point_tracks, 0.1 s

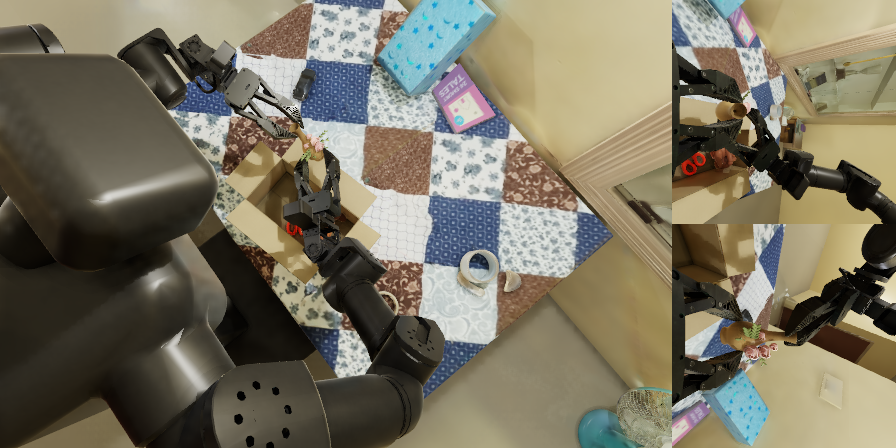R -49 -169 936, -10 -93 35, 90 -23 -38, 46. L -87 -207 872, 80 55 24, -53 84 -13, 23. Camera 1087, 0 -19 -98
0: (319.3, 198.7, 0.894)
1: (303.1, 157.0, 0.948)
2: (327.6, 148.5, 0.923)
10: (250.5, 96.8, 0.843)
11: (291.5, 138.6, 0.870)
12: (302.1, 122.8, 0.875)

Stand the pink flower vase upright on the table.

0: (319.3, 198.7, 0.894)
1: (299.8, 158.1, 0.951)
2: (330.1, 147.4, 0.920)
10: (250.5, 96.9, 0.843)
11: (294.3, 134.4, 0.871)
12: (299.2, 127.2, 0.874)
